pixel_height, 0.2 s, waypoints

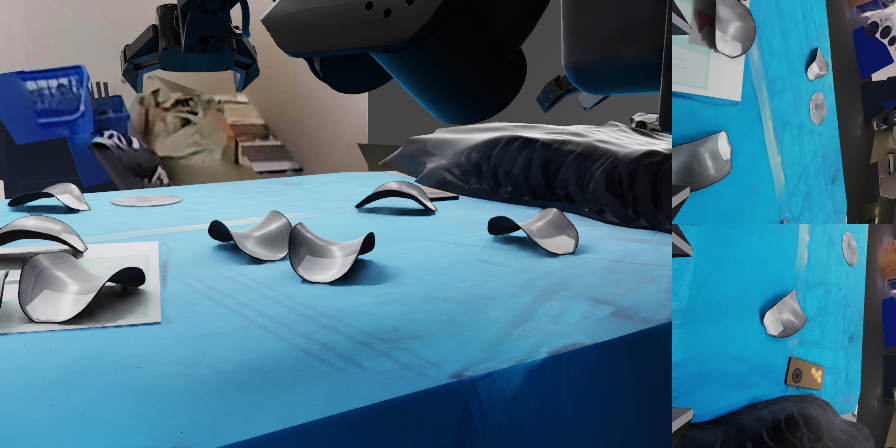R 346 53 1195, -51 64 58, 75 1 66, 107. L -174 16 901, -25 57 78, 95 0 31, 107. Camera 245, 0 19 98, 100 0 0

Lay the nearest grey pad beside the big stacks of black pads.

R553150138493515492500
